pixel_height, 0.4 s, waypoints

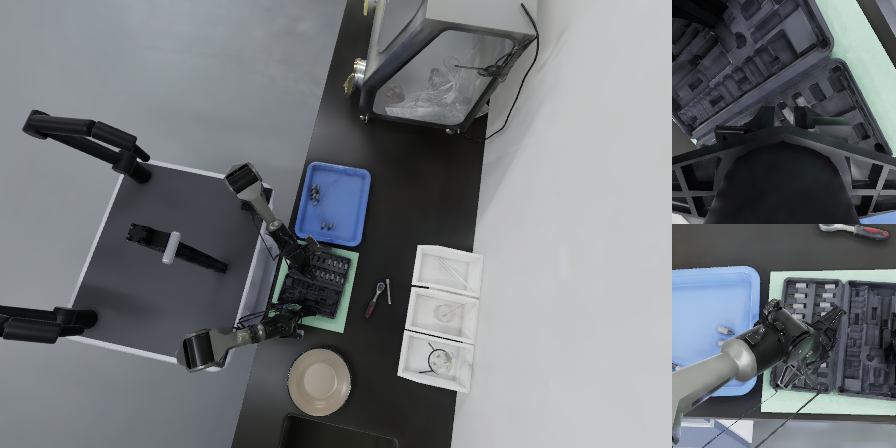R -127 1307 40, 10 94 34, 99 -5 -15, 0. L -101 1293 163, 18 96 -21, -61 28 74, 17. Camera 1337, 1 97 26, 100 -1 0

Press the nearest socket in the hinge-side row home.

R297303019499500501500 L307269035502503498501
